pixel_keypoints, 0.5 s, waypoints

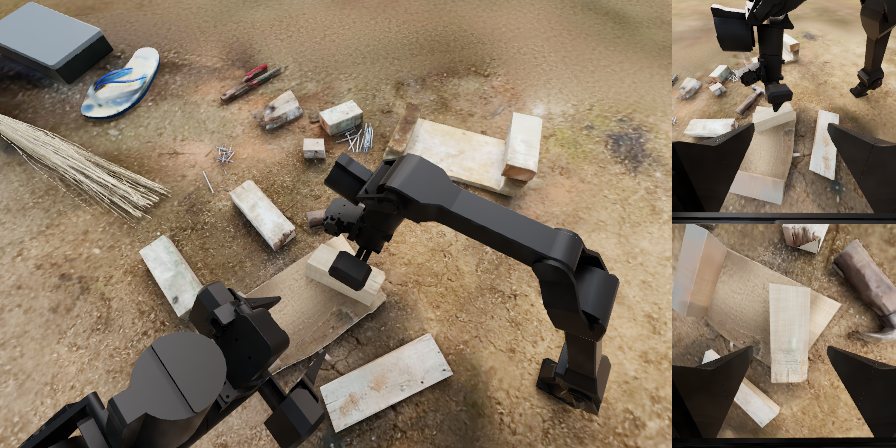R 36 64 610, -27 52 81, 43 -68 59, 86. L -52 134 398, 56 -21 80, 68 67 -30, 86. Camera 705, 1 -42 -91

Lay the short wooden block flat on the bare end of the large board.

R542500496507582493530519499 L377746500488709498433609502
